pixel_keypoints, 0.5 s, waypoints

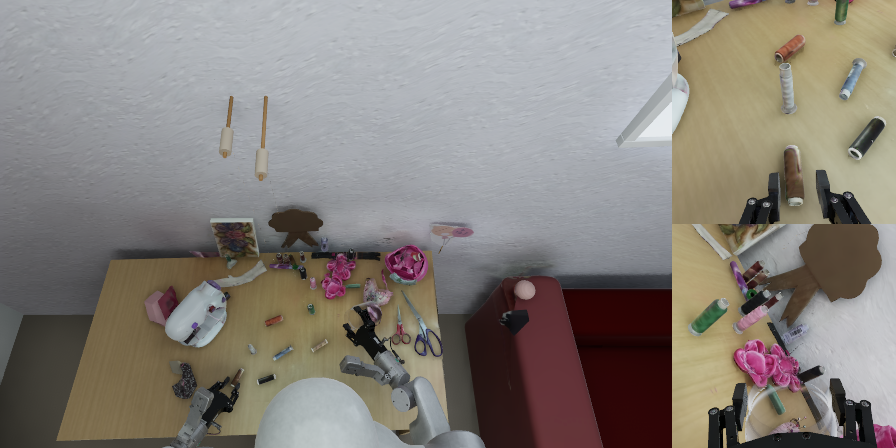R 50 275 1210, -55 -62 56, 41 -79 -47, 66. L -302 463 1205, 40 -46 79, 89 39 -23, 29. Camera 1314, -1 -48 -88

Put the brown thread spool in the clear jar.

R542691500513653496522631504 L372791521403745520392735518
